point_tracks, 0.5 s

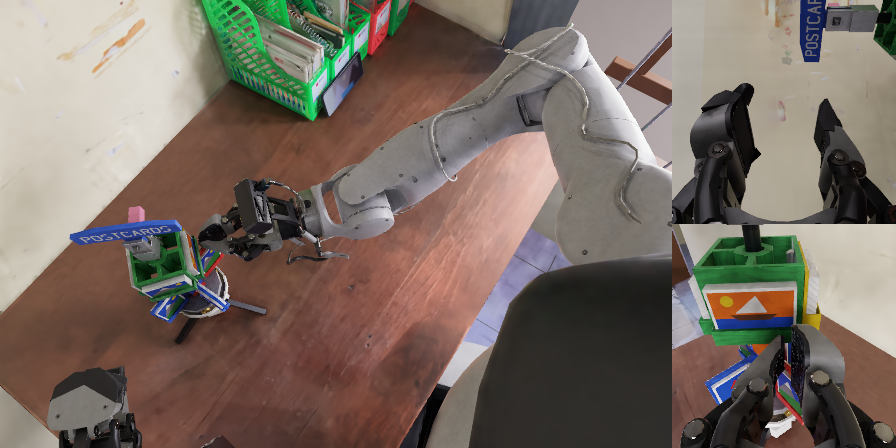R -196 25 662, -96 25 -10, -26 -90 36, 4. L -229 153 437, -18 -94 28, -3 29 96, 42. Camera 903, 0 -36 -93
0: (282.7, 221.3, 0.674)
1: (205.3, 248.5, 0.658)
2: (202.7, 233.8, 0.667)
10: (107.4, 517.3, 0.404)
11: (116.4, 378.4, 0.467)
12: (87.0, 381.1, 0.408)

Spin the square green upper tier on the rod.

0: (275.5, 210.6, 0.678)
1: (200.2, 242.1, 0.660)
2: (196.6, 228.1, 0.669)
10: (107.5, 517.1, 0.404)
11: (116.7, 378.2, 0.467)
12: (87.3, 380.9, 0.408)
